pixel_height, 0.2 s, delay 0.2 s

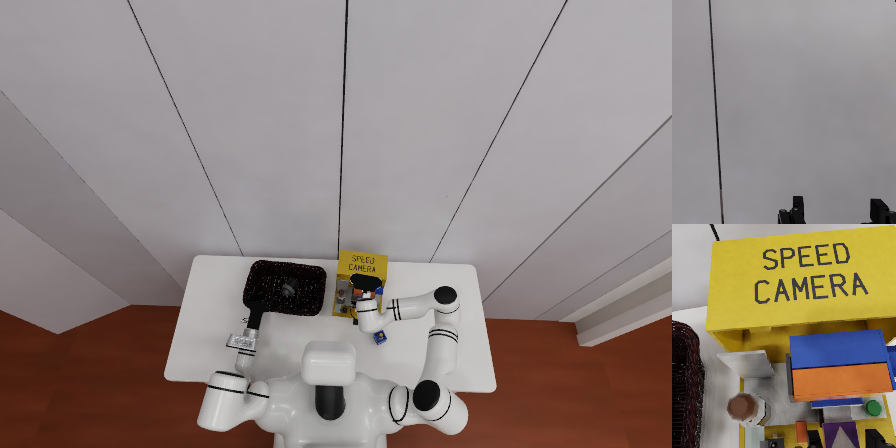R 110 1292 447, 4 92 38, 98 3 -18, 41. L -254 1283 495, 18 -19 96, 98 14 -15, 62. Camera 1435, 1 85 52, 100 -1 0

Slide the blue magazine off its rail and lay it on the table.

R369307149532524527501
